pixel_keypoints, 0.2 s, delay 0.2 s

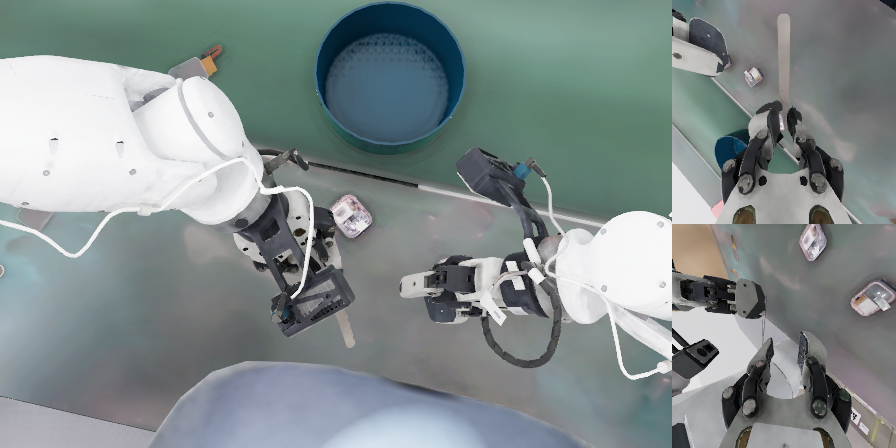R 84 67 841, -72 11 68, 69 20 70, 35. L -14 45 869, 49 46 74, -83 50 24, 7. Camera 983, 0 -20 -98

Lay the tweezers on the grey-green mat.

R670620497547604489574624488 L423483500479571499496556501
